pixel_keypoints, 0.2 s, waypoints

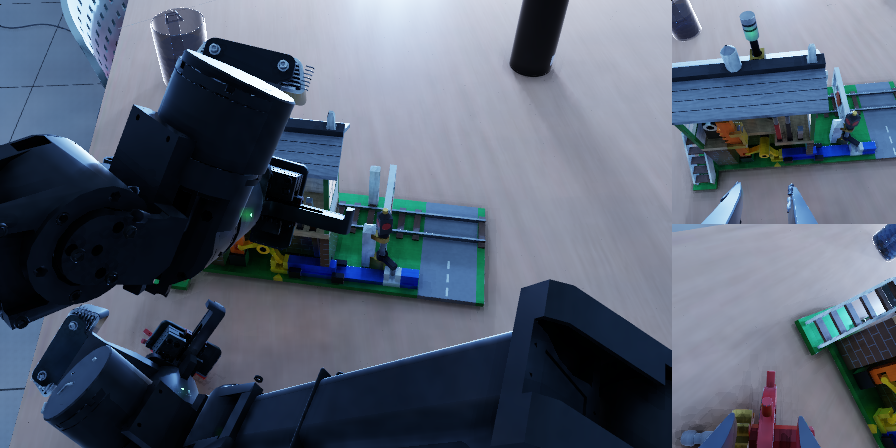R -168 122 645, -29 -26 92, 58 -82 -4, 28. L -64 -33 532, 12 -21 97, 97 25 -7, 23. Camera 601, 0 -70 -72

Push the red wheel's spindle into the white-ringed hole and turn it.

R333789500309726500339659500 L372480500448448500391426501
